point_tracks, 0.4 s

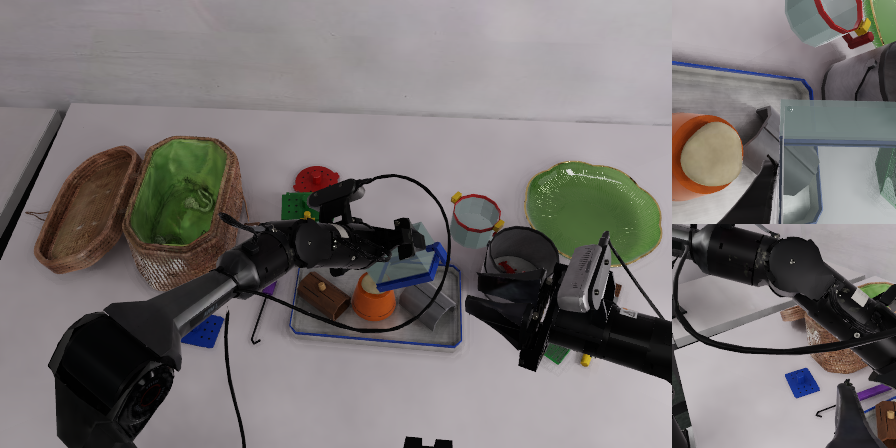R 163 77 718, -87 -24 42, 48 -58 66, 32. L 79 37 949, 61 6 79, 78 -24 -58, 92. Camera 957, 0 -62 -78
0: (597.5, 327.9, 0.667)
1: (475.8, 310.1, 0.700)
2: (491.5, 279.0, 0.735)
10: (340.5, 246.1, 0.854)
11: (423.4, 240.4, 0.916)
12: (359.8, 257.2, 0.981)

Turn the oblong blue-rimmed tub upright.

0: (597.5, 328.0, 0.667)
1: (475.9, 309.9, 0.701)
2: (491.6, 279.0, 0.735)
10: (322.8, 261.1, 0.809)
11: (409.1, 253.3, 0.862)
12: (374.3, 270.8, 0.911)
